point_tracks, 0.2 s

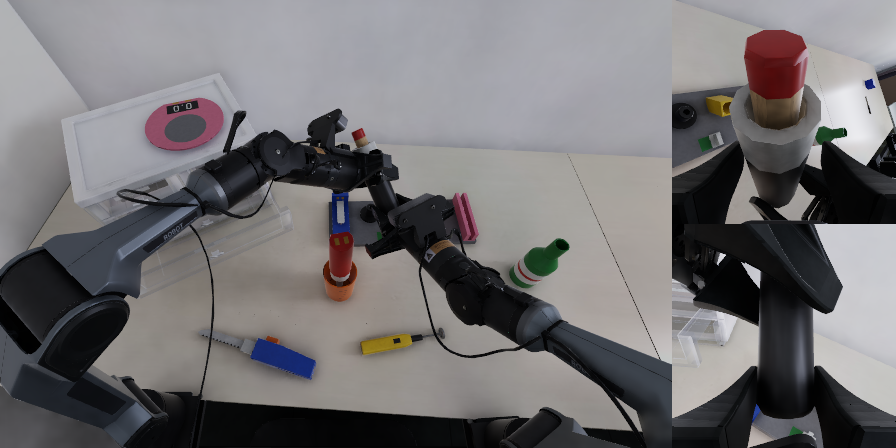R 94 -32 593, -43 -58 70, 88 -45 17, 41. L 72 -84 573, 75 1 66, 66 -9 -75, 61. Camera 709, 1 -53 -85
0: (429.4, 248.0, 0.509)
1: (373.5, 214.1, 0.588)
2: (402.2, 199.2, 0.598)
10: (324.1, 167.6, 0.494)
11: (395.4, 171.6, 0.543)
12: (360.5, 180.7, 0.603)

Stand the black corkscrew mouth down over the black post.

0: (429.4, 248.0, 0.509)
1: (383.3, 209.0, 0.591)
2: (392.7, 204.2, 0.594)
10: (318.9, 167.5, 0.493)
11: (390.2, 171.3, 0.544)
12: (355.4, 180.2, 0.604)
